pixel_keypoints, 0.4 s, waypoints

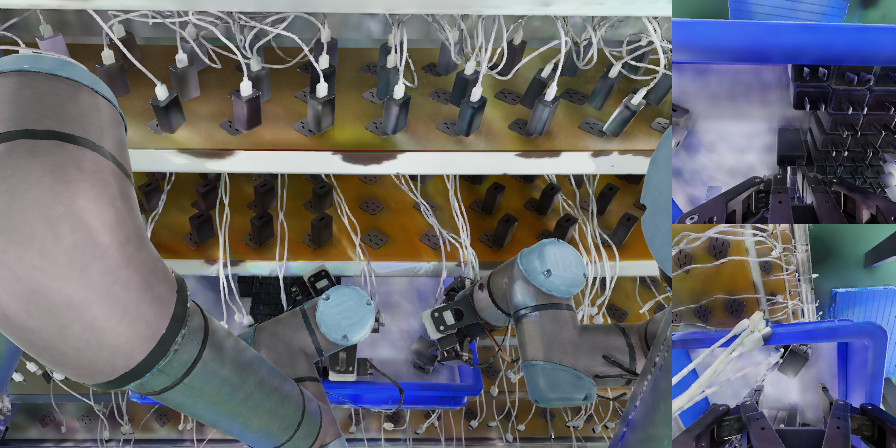R 176 188 890, -32 44 84, -16 85 -50, 64. L 8 191 954, -1 24 97, -100 -2 -1, 15. Camera 661, 1 -71 -70

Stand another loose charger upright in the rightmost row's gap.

R638631501602626502599699499 L501646504495653503506652503
